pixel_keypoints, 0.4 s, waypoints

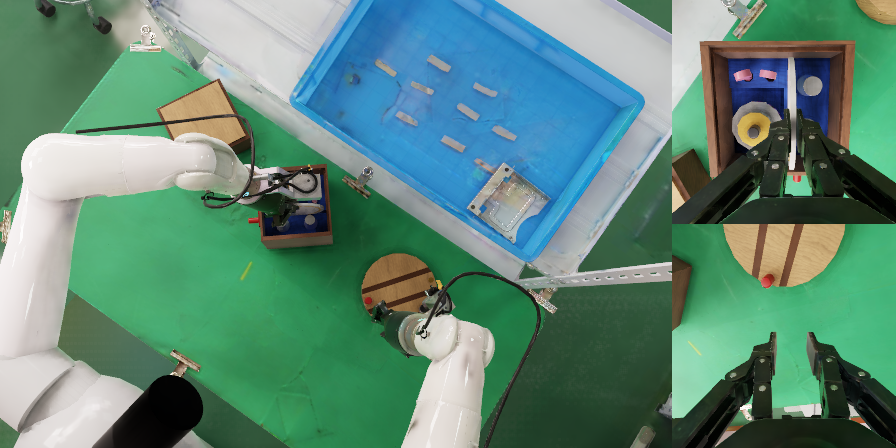R 91 206 1334, -19 8 98, 55 84 4, 29. L -90 -39 1384, 28 13 95, 8 98 -16, 5. Camera 1539, 0 -16 -99

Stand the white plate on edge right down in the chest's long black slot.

R562658500537635500552668500 L437460508458481508458468507
